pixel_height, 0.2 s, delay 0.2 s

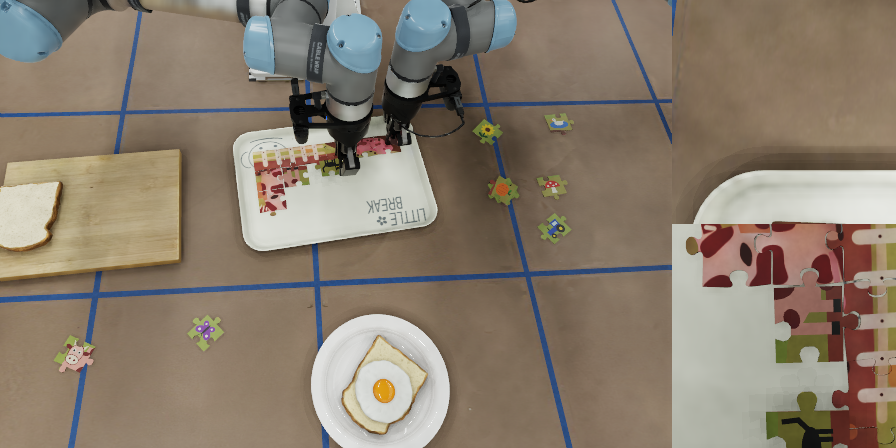R 54 781 488, 0 100 0, -16 0 99, 44. L 159 811 563, 0 100 0, 19 0 -98, 0. Camera 828, 5 91 41, 100 -5 0

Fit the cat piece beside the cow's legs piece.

R344160048500499500490 L392140016500500499500
